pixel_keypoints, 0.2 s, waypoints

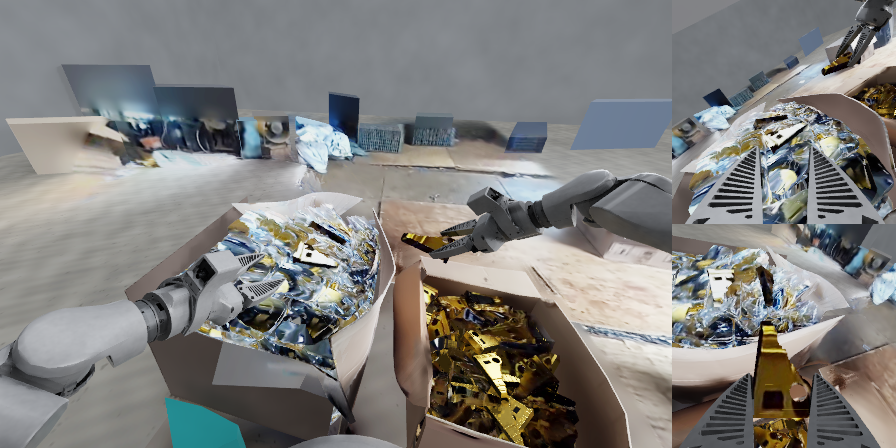R 287 55 745, -49 30 82, 55 -61 56, 77. L -144 100 583, 43 -11 89, 69 68 -25, 62. Base. Camera 1073, 1 -86 -50

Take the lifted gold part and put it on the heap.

R637509500592537512599515483 L391589514449590506425544512 B500500500
